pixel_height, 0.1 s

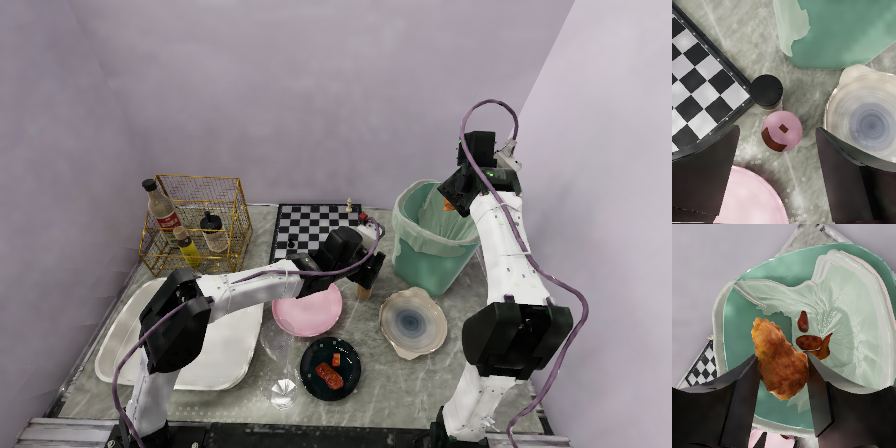R 311 485 569, 39 61 70, 63 38 -68, 42. L 92 654 487, 59 49 64, 73 0 -68, 73. Camera 803, 2 71 70, 100 -2 0

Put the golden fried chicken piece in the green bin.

R456195327504499500458 L364266146499500501501
